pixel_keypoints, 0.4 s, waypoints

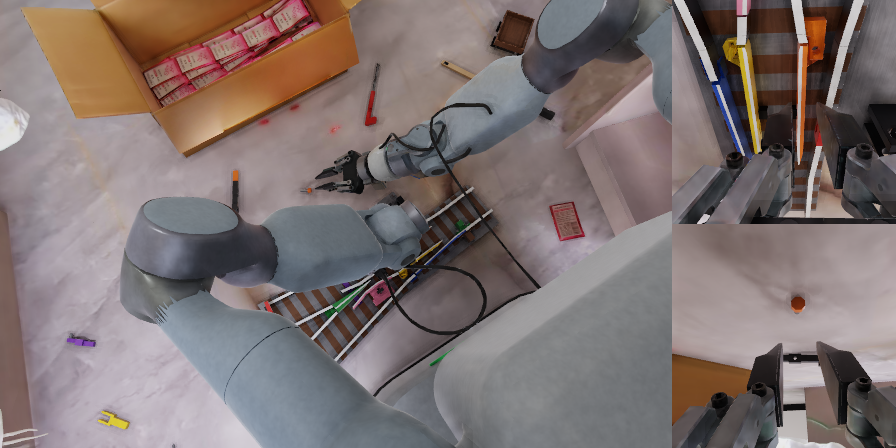R -38 -93 1093, -76 17 62, 2 97 -24, 24. L 137 50 1040, 19 11 98, -59 -78 20, 16. Camera 1089, 0 -25 -97

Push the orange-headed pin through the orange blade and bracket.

R517432538477433536477464535 L560529500557523501570547499
